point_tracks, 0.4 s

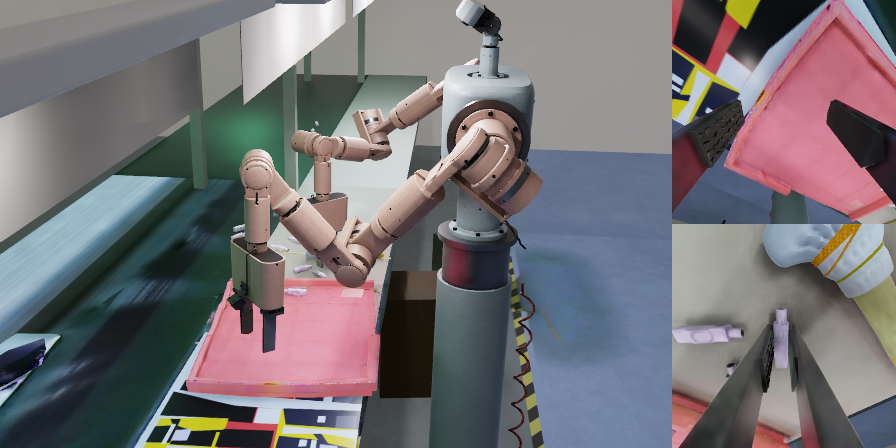R -36 103 2183, 0 94 35, 80 -20 56, 12. L -154 219 1556, -3 94 33, -55 -29 78, 82. Camera 860, 0 -94 -34
0: (322.8, 220.5, 2.142)
1: (318.2, 262.9, 2.174)
2: (327.7, 260.2, 2.192)
10: (257.4, 279.5, 1.516)
11: (245.7, 325.6, 1.596)
12: (270.2, 346.5, 1.516)

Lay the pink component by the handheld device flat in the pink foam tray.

0: (323.0, 215.2, 2.137)
1: (319.3, 257.5, 2.171)
2: (327.1, 255.3, 2.186)
10: (256.7, 279.5, 1.514)
11: (244.9, 325.7, 1.593)
12: (269.5, 346.6, 1.514)
